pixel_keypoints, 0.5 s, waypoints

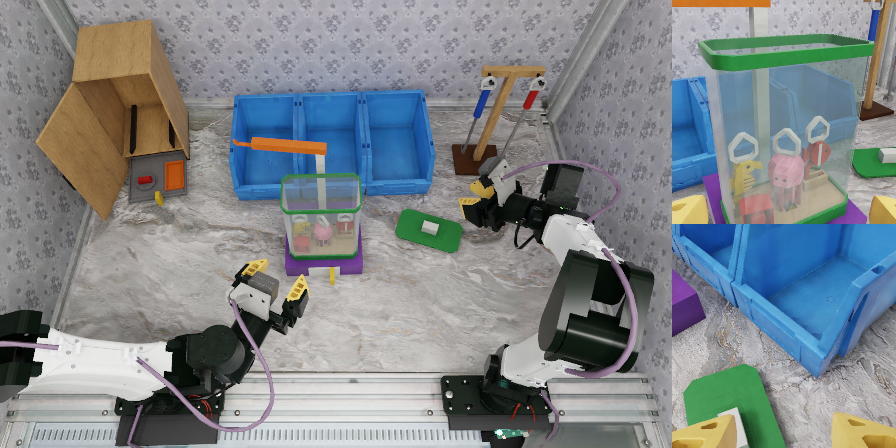R 270 -58 948, -67 -30 68, 65 -68 35, 38. L -92 84 801, 43 -79 44, 90 37 -21, 64. Camera 943, 0 -49 -87

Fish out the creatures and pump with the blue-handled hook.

R714470420661417432685404420 L411666500469588499425558501
